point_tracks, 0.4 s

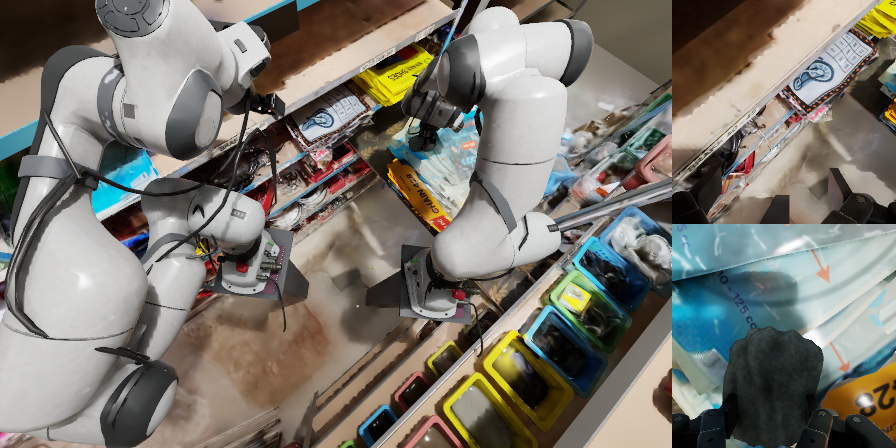R 371 -353 1088, -2 31 95, 9 95 -31, 55. L -181 -258 582, 4 -14 99, 99 13 -2, 88. Camera 1167, 2 -32 -95
0: (432.0, 123.4, 0.975)
1: (419.8, 135.3, 1.100)
2: (423.2, 150.0, 1.077)
10: (235.6, 93.5, 0.463)
11: (280.9, 115.9, 0.581)
12: (235.0, 110.0, 0.583)

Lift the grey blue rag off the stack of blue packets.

0: (412.7, 128.1, 1.019)
1: (404.5, 143.0, 1.138)
2: (405.0, 149.7, 1.127)
